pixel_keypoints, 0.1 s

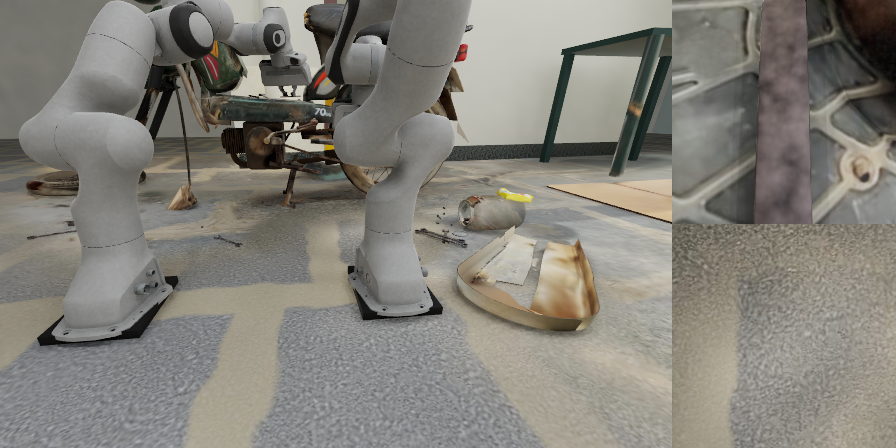R 90 -260 962, -1 94 34, 100 -2 10, 78. L -189 -523 1219, 9 76 65, 96 10 -25, 21. Camera 403, 0 -94 -35

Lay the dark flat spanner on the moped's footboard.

R530318500512379500544379500 L446260507456309508450309505
